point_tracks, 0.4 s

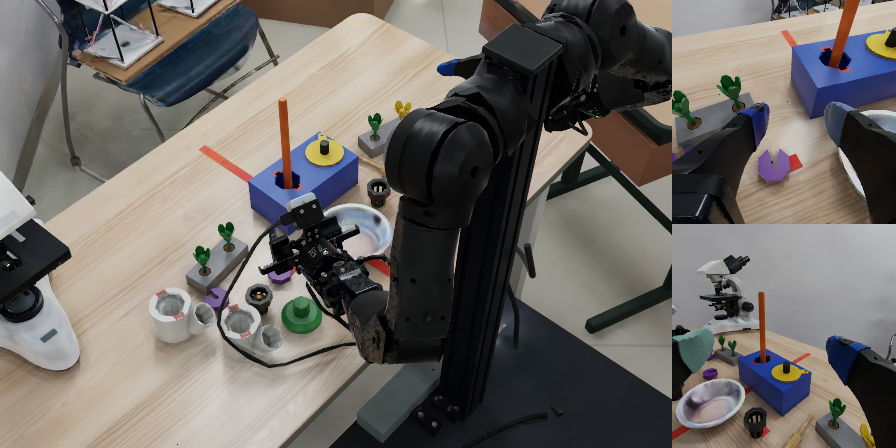R 174 -220 1399, -97 -14 -19, -2 -74 67, 90. L -77 1 1367, -46 -45 77, 88 -36 31, 44. Camera 1126, 0 -67 -74
0: (513.4, 100.3, 1.423)
1: (447.8, 109.8, 1.363)
2: (440.6, 66.3, 1.436)
10: (321.0, 261.4, 1.275)
11: (305.1, 217.5, 1.377)
12: (268.5, 232.4, 1.357)

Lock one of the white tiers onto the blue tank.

0: (513.4, 100.4, 1.423)
1: (447.9, 110.0, 1.363)
2: (440.5, 66.3, 1.436)
10: (324.3, 279.2, 1.244)
11: (303.5, 236.2, 1.349)
12: (262.4, 257.9, 1.321)
